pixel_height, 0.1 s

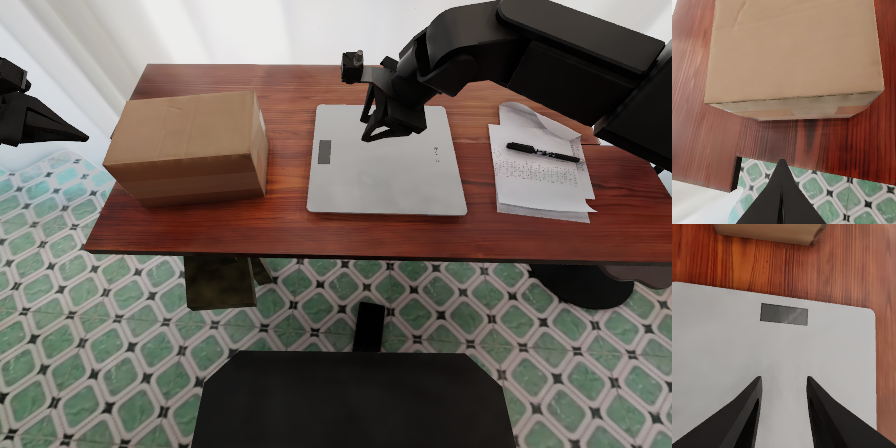R 47 344 381, -52 84 17, -3 -21 98, 33. L -399 323 345, 57 78 28, 10 27 -96, 0. Base. Camera 432, -1 87 50, 100 1 0

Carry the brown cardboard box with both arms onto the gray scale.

R357130088501497502501 L080141103498501501500
